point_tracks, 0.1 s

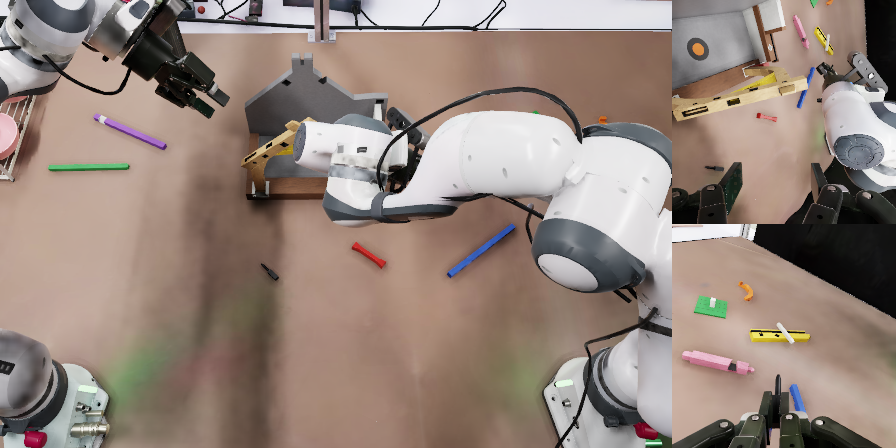R 230 -97 1132, 85 13 52, 36 59 -73, 9. L -217 -214 997, 73 52 44, 59 -16 -79, 60. Camera 1147, 1 -45 -89
0: (402.1, 165.9, 1.070)
1: (444.4, 172.9, 1.143)
2: (451.6, 180.3, 1.121)
10: (157.8, 62.8, 0.943)
11: (225.5, 98.1, 0.965)
12: (206.9, 112.8, 1.028)

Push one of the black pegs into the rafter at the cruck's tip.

0: (388.6, 168.4, 1.050)
1: (433.1, 170.1, 1.121)
2: (439.1, 174.2, 1.105)
10: (157.0, 63.3, 0.942)
11: (224.9, 98.6, 0.963)
12: (206.2, 113.4, 1.026)
